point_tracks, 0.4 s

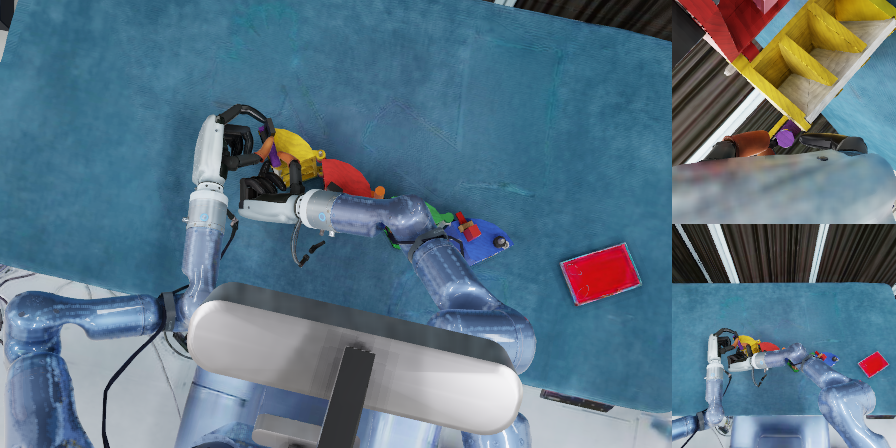R -100 -105 988, -7 -89 44, -71 36 61, 27, tips 3 101 110, -8 125 134, -13 79 74, -29 85 66, -47 88 59. L -109 -149 970, 93 -34 16, -36 -92 15, 25, tips -2 102 111, 15 127 134, 23 76 92, 36 81 76, 55 87 71. Camera 1103, 0 -18 -98
0: (277.0, 225.1, 0.935)
1: (284.3, 153.0, 0.973)
2: (265.5, 165.4, 1.002)
3: (0.003, 0.101, 0.110)
4: (-0.008, 0.125, 0.134)
5: (-0.013, 0.079, 0.074)
6: (-0.029, 0.085, 0.066)
7: (-0.047, 0.088, 0.059)
10: (195.6, 154.6, 0.951)
11: (263.3, 118.3, 0.973)
12: (272.8, 143.4, 0.966)
13: (-0.002, 0.102, 0.111)
14: (0.015, 0.127, 0.134)
15: (0.023, 0.076, 0.092)
16: (0.036, 0.081, 0.076)
17: (0.055, 0.087, 0.071)

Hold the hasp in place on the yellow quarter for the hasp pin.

0: (277.1, 225.1, 0.935)
1: (285.9, 152.0, 0.971)
2: (264.0, 166.4, 1.005)
3: (0.003, 0.102, 0.110)
10: (195.5, 154.5, 0.951)
11: (261.2, 112.9, 0.974)
12: (274.8, 148.9, 0.965)
13: (-0.002, 0.102, 0.112)
15: (0.023, 0.076, 0.091)
